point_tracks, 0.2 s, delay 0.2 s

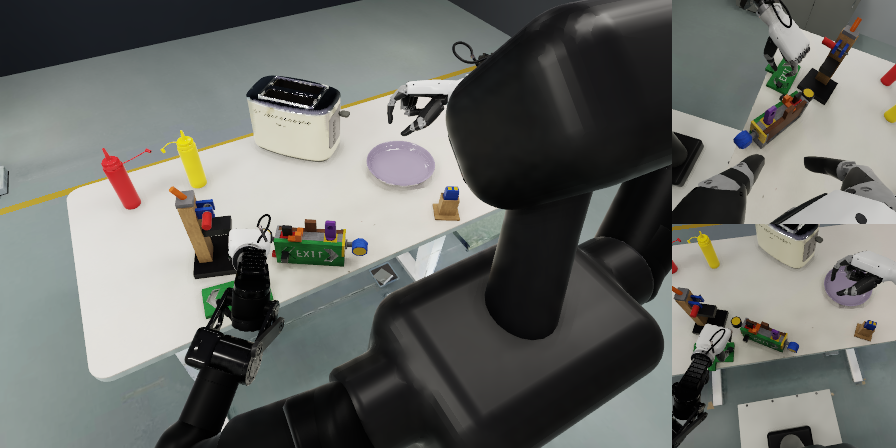R 121 -193 830, -68 70 19, -64 -71 31, 30, tips -21 116 185, -22 167 203, -34 117 152, -55 123 145, -76 129 139. L -150 88 885, 15 54 83, -15 -82 56, 28, tips 20 131 171, 22 195 183, 30 145 130, 52 150 125, 74 154 119. Camera 811, 0 -66 -75
0: (440.9, 81.0, 0.806)
1: (405.3, 135.3, 0.822)
2: (388.3, 119.5, 0.838)
3: (-0.021, 0.116, 0.185)
4: (-0.022, 0.167, 0.203)
5: (-0.034, 0.117, 0.152)
6: (-0.055, 0.123, 0.145)
7: (-0.076, 0.129, 0.139)
10: (246.8, 236.7, 0.786)
11: (264.7, 255.8, 0.899)
12: (266.0, 275.5, 0.872)
13: (0.020, 0.131, 0.171)
14: (0.022, 0.195, 0.183)
15: (0.030, 0.145, 0.130)
16: (0.052, 0.150, 0.125)
17: (0.074, 0.154, 0.119)

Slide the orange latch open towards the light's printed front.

0: (382.7, 108.1, 0.780)
1: (361.0, 168.5, 0.829)
2: (338.1, 152.6, 0.832)
10: (243.4, 200.8, 0.809)
11: (271.4, 224.0, 0.917)
12: (266.2, 244.9, 0.887)
13: (0.020, 0.132, 0.171)
